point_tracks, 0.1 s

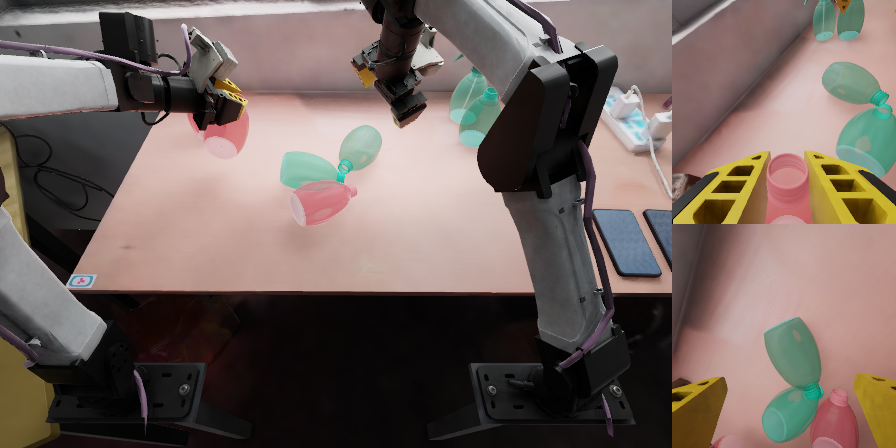R 91 -235 630, -2 27 96, 55 80 -21, 93. L -183 -234 622, 70 -20 69, 53 79 -31, 24. Camera 545, -1 -59 -81
0: (396.0, 51.5, 0.515)
1: (366.7, 79.0, 0.643)
2: (401.5, 122.1, 0.618)
10: (172.1, 94.5, 0.540)
11: (243.7, 107.1, 0.616)
12: (233.5, 91.2, 0.629)

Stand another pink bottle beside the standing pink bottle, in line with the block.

0: (378.0, 65.0, 0.520)
1: (357.2, 89.9, 0.650)
2: (397.8, 127.4, 0.622)
10: (151.1, 93.1, 0.536)
11: (225.4, 91.2, 0.601)
12: (214.5, 77.7, 0.612)
